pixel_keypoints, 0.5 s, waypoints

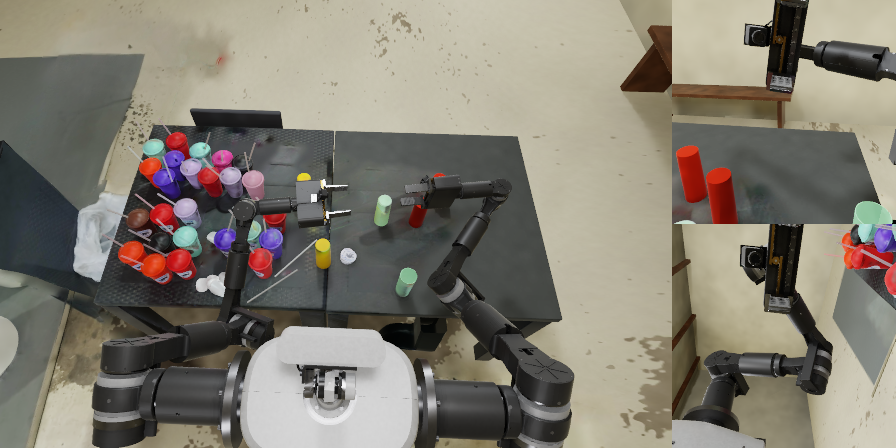R 210 -83 1199, -100 9 -2, 1 36 93, 80. L 26 -70 1197, 100 -9 4, 9 87 -49, 80. Camera 1413, 1 -50 -87

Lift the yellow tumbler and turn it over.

R610453500573446496568469503 L492487520523530552529484549
